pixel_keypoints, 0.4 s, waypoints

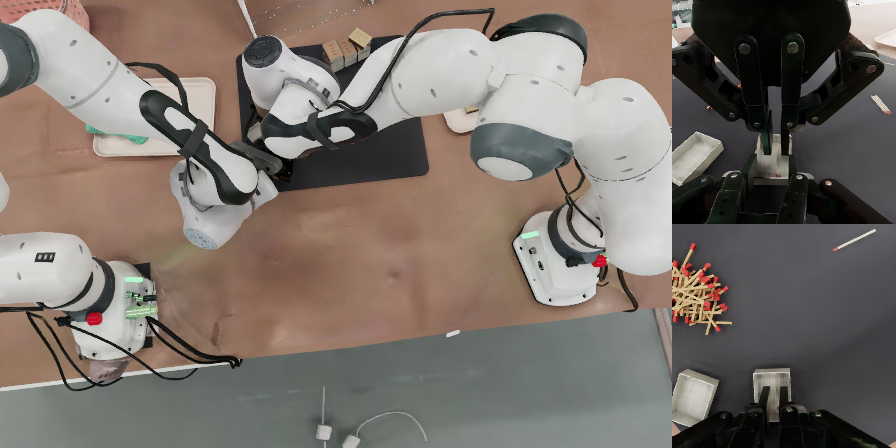R -123 -210 1093, 1 24 97, 90 43 -12, 13. L -136 -189 1105, 38 -63 67, 90 42 -12, 32. Camera 1040, -1 -25 -97

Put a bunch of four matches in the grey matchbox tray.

R466330469462361473478371472 L423429500454394499438384499
